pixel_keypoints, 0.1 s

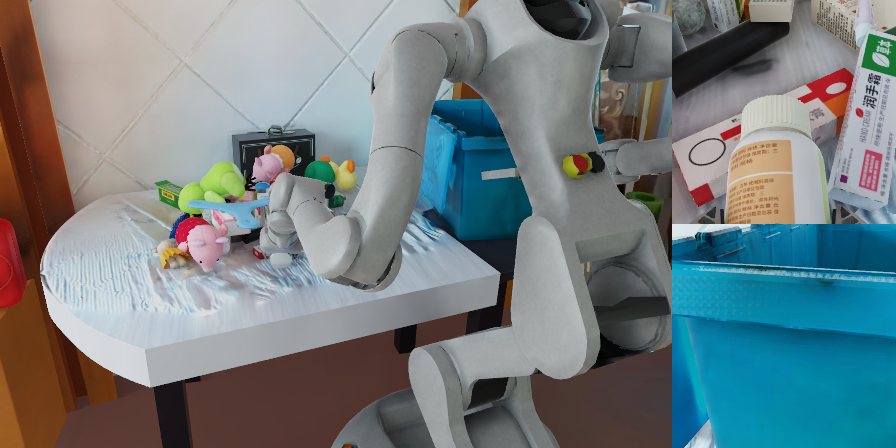R 433 -130 1357, -37 -1 93, 92 -13 36, 119. L -139 75 1343, -13 34 93, 99 4 12, 55. Camera 611, 1 -93 -38

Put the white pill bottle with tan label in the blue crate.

L447522500458545499432544500
